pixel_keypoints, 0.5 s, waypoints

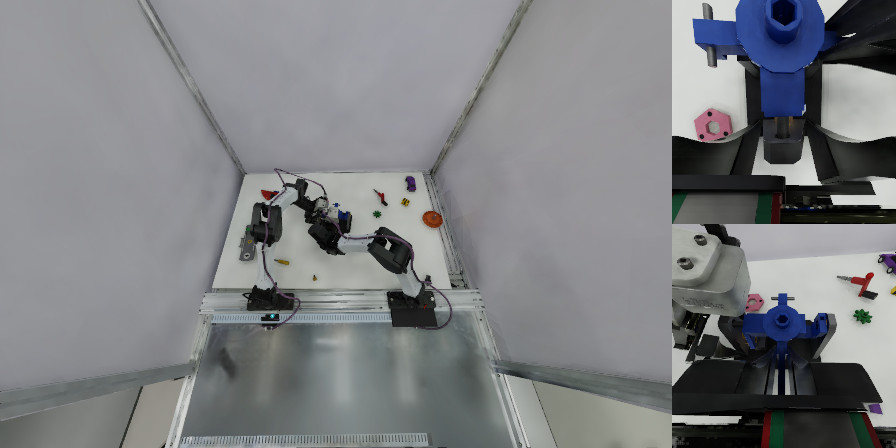R -12 -13 1018, 15 -68 71, 99 12 -10, 16. L -85 -35 1091, 72 43 55, -16 87 -47, 69. Camera 970, -2 -49 -87

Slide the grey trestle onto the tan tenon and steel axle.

R493523500496495499499497501 L469474499486496508488485490
